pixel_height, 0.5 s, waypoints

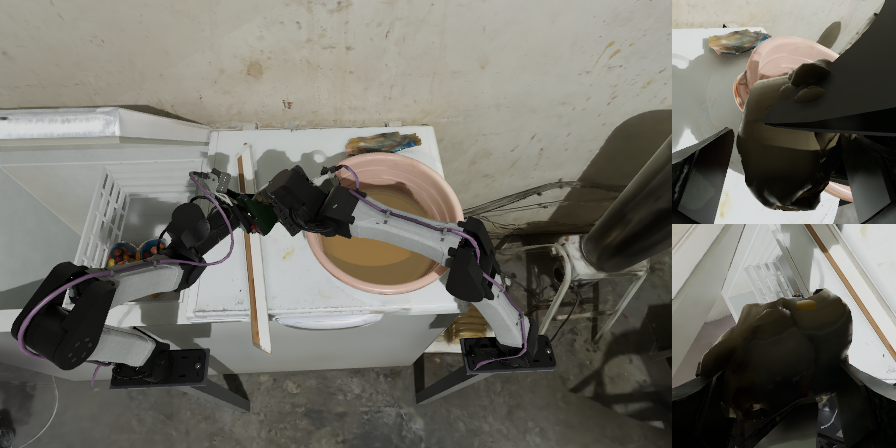R -133 785 484, -41 62 67, 48 77 -43, 70. L -142 788 489, 68 2 73, 65 -48 -60, 86. Camera 1338, 1 88 48, 100 -1 0

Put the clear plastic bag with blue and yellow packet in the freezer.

R273204553500500500461 L269202551500498500447
